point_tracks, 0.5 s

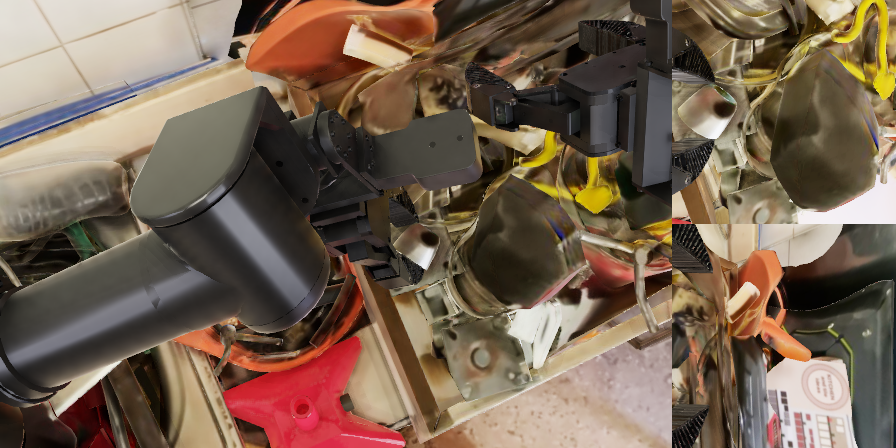R 166 -156 594, -33 -48 81, 92 -36 16, 105. L 72 21 676, 46 30 83, 5 93 -37, 49. Camera 792, 0 -37 -93
0: (608.6, 93.9, 0.497)
1: (458.5, 74.1, 0.584)
2: (579.1, 29.5, 0.604)
10: (355.1, 206.8, 0.576)
11: (409.5, 276.7, 0.663)
12: (403.2, 213.9, 0.689)

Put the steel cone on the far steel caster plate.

10: (355.5, 208.9, 0.582)
11: (407.4, 258.5, 0.677)
12: (405.0, 234.4, 0.687)
